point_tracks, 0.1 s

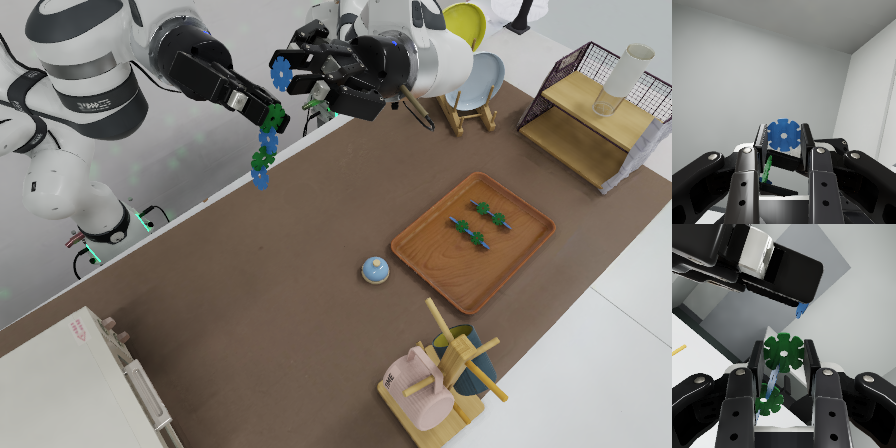R -72 -113 462, 69 57 -45, -53 -2 -85, 32. L -46 -153 442, -67 28 -69, -57 -79 23, 32. Camera 957, -1 -55 -83
0: (205.0, 70.4, 0.516)
1: (283.6, 122.5, 0.484)
2: (250.6, 111.0, 0.440)
10: (364.7, 68.8, 0.525)
11: (277.0, 54.6, 0.448)
12: (304.6, 91.0, 0.436)

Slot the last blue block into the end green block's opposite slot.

0: (204.9, 70.3, 0.516)
1: (274.1, 119.2, 0.470)
2: (261.5, 114.8, 0.453)
10: (362.8, 76.2, 0.525)
11: (283.4, 74.7, 0.445)
12: (294.2, 88.9, 0.440)
